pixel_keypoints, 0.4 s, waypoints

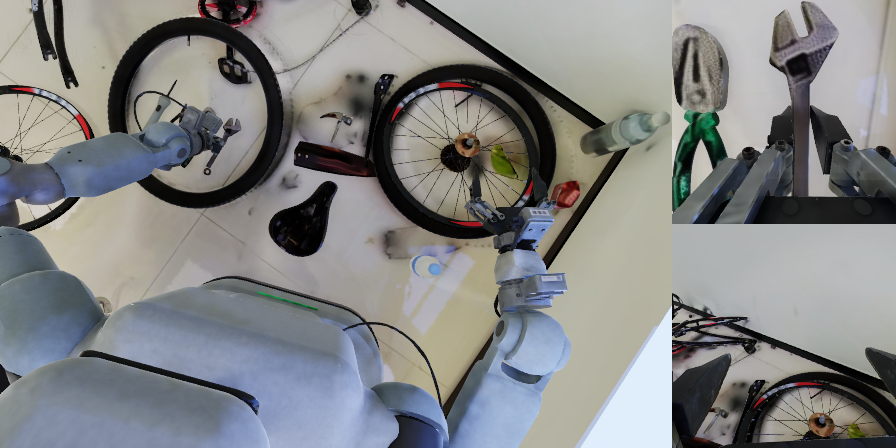R 297 -99 689, 1 -94 33, 100 1 1, 101. L -343 -251 1179, 15 -23 96, 87 49 -2, 15. Camera 1204, 1 -5 -100

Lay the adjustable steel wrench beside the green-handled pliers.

L370381518391382517385377516
